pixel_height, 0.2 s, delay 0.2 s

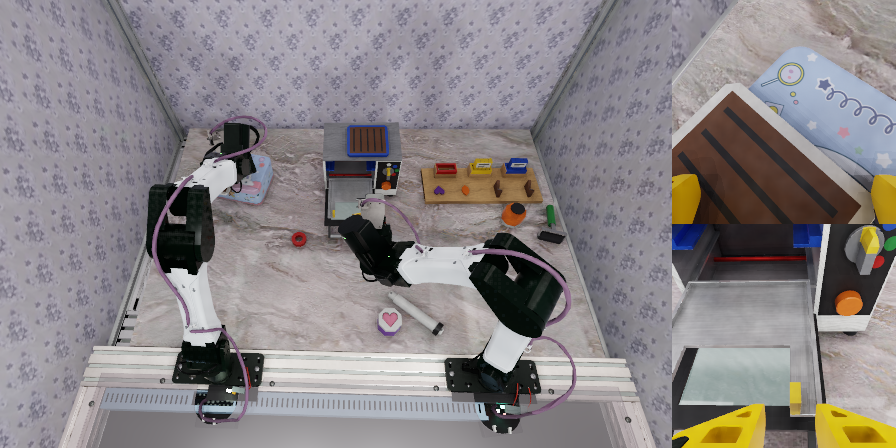R 58 793 510, -1 43 90, 100 2 0, 24. L -327 807 694, -44 68 59, 87 14 48, 79. Camera 906, -2 85 53, 100 2 0

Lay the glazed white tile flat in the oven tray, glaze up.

R367217114500500500501 L225167100499498500501
